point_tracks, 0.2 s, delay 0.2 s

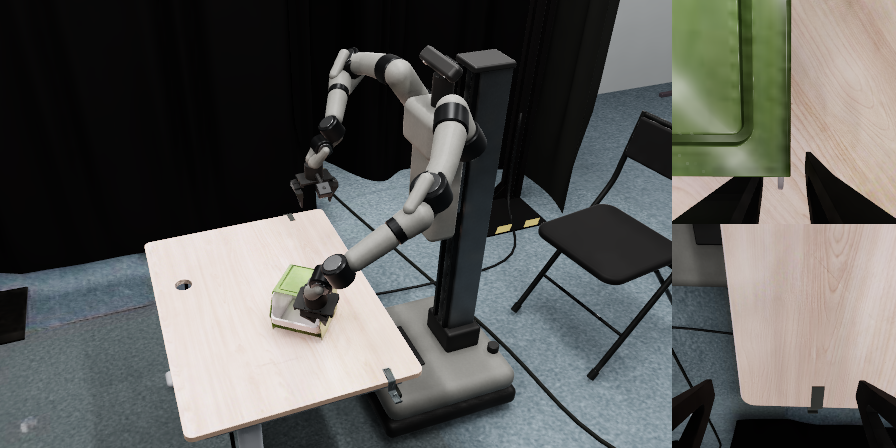R -65 -72 2081, 2 82 57, -94 22 -27, 89. L -41 246 1698, 9 65 75, 95 17 -26, 26. Camera 1246, 0 -83 -56
0: (313.7, 167.7, 2.013)
1: (331.7, 197.3, 2.096)
2: (298.8, 204.6, 2.066)
10: (314.8, 293.4, 1.607)
11: (328.6, 322.0, 1.692)
12: (311.4, 318.2, 1.704)

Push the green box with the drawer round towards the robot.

0: (313.7, 167.7, 2.013)
1: (331.6, 197.4, 2.096)
2: (298.9, 204.5, 2.066)
10: (315.0, 293.4, 1.608)
11: (323.7, 320.8, 1.696)
12: (316.4, 319.1, 1.701)
